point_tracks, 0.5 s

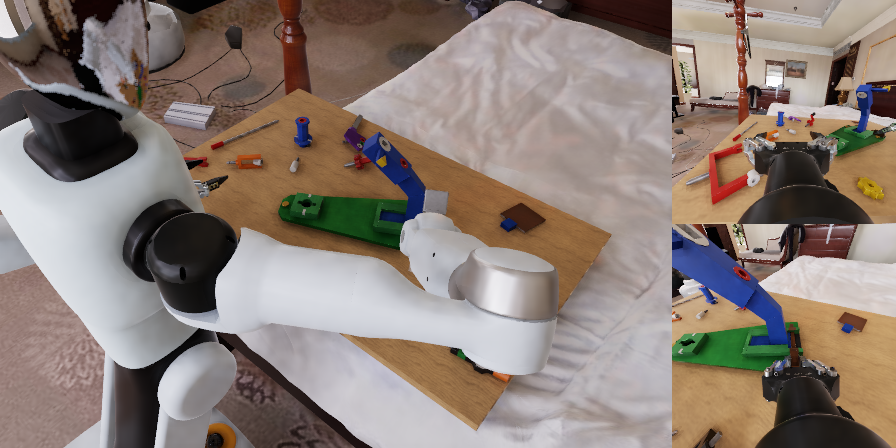R 205 34 1218, 15 2 99, 97 16 -16, 18. L -282 -130 1286, 71 -39 59, 70 42 -57, 101. Camera 1003, 0 -72 -70
0: (429.6, 239.8, 1.100)
1: (420.3, 237.9, 1.221)
2: (437.5, 240.8, 1.216)
10: (169.7, 186.6, 1.216)
11: (230.7, 178.3, 1.252)
12: (200.6, 159.3, 1.321)

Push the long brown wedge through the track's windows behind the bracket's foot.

0: (429.7, 236.6, 1.103)
1: (424.4, 235.4, 1.223)
2: (433.4, 236.9, 1.220)
